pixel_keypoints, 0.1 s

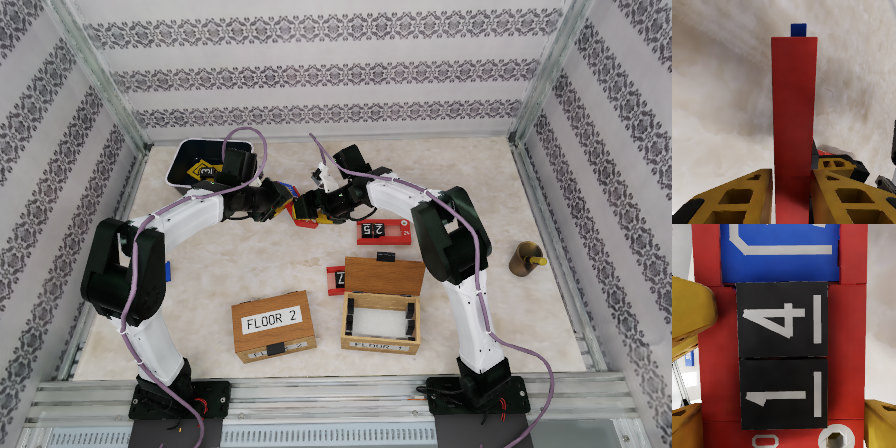R -72 -16 988, -78 35 52, 58 10 81, 70. L -125 -54 984, 52 1 86, 65 -66 -39, 16. Camera 893, -3 -56 -83

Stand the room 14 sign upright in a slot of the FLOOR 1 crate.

R510463500456486492484495508 L415464500453463502446474498
